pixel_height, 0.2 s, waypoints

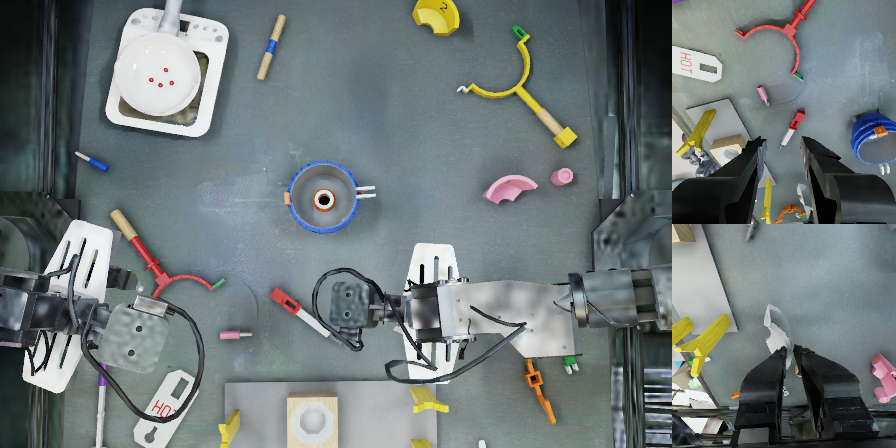R 116 729 -67, 0 100 -10, 8 9 99, 6. L -220 616 -42, 25 96 -8, 28 1 96, 24. Camera 849, 0 100 7, 100 0 0

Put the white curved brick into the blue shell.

R396275160500533501494 L128301233500500500501
